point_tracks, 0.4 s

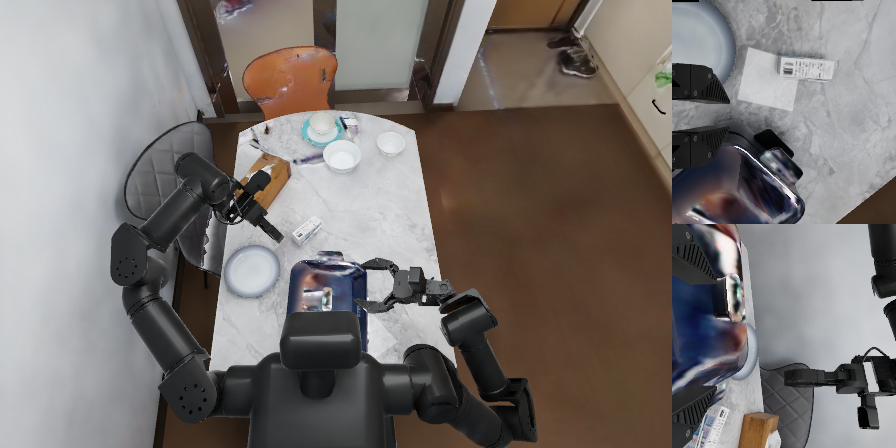R 56 173 1101, -92 -1 38, 20 -86 46, 101. L -187 39 1189, 38 52 77, 68 40 -61, 25. Camera 1285, 2 -50 -87
0: (395.9, 286.5, 1.055)
1: (351.4, 303.4, 1.073)
2: (358.9, 264.4, 1.129)
10: (255.6, 215.9, 1.097)
11: (280.6, 239.4, 1.175)
12: (272.3, 233.4, 1.202)

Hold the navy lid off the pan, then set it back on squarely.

0: (395.4, 290.3, 1.054)
1: (352.3, 311.3, 1.065)
2: (355.8, 271.5, 1.123)
10: (258.3, 214.7, 1.103)
11: (280.8, 241.1, 1.177)
12: (272.0, 236.1, 1.204)
